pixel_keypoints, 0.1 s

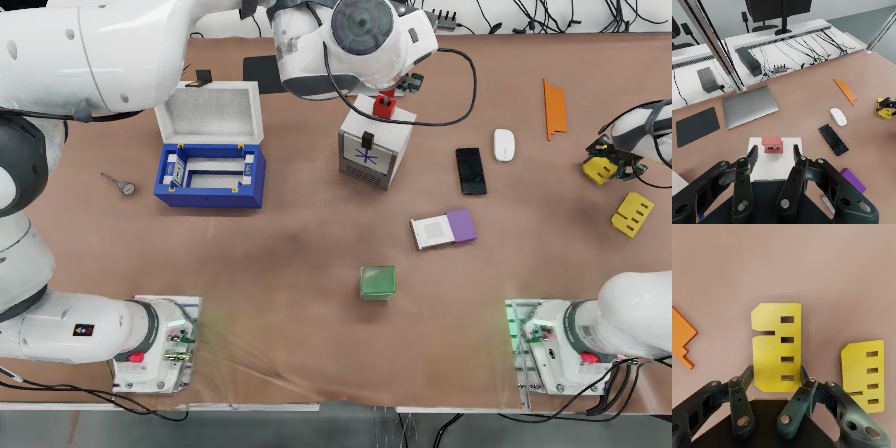R 775 -159 988, 1 31 95, 66 72 -24, 72. L 119 -303 713, 25 -21 94, 92 37 -16, 56. Camera 933, -2 -31 -95

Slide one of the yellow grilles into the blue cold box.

R793387447748411448763429460 L548274455574306461536292467
